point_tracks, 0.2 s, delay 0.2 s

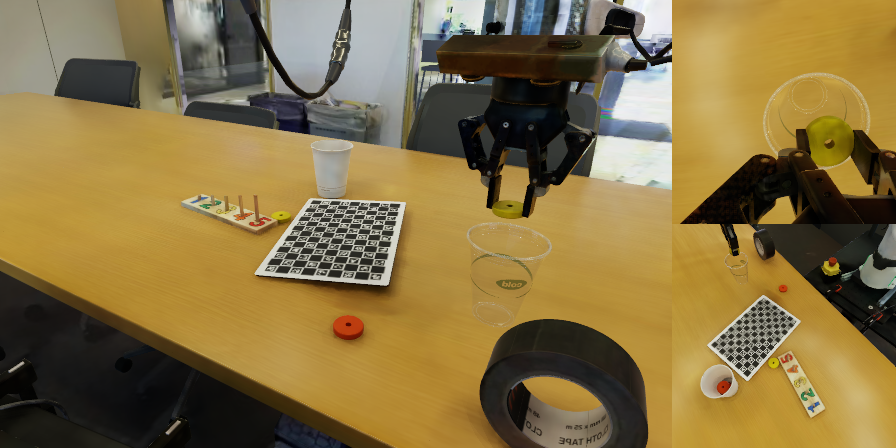R 202 -26 500, 2 91 41, -78 -25 58, 37. Camera 352, 1 -90 -43
0: (528.5, 94.1, 0.451)
1: (536.8, 207.0, 0.484)
2: (486.9, 196.3, 0.516)

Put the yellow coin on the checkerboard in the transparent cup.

0: (533.6, 107.4, 0.453)
1: (521.3, 214.3, 0.499)
2: (503.9, 209.9, 0.510)
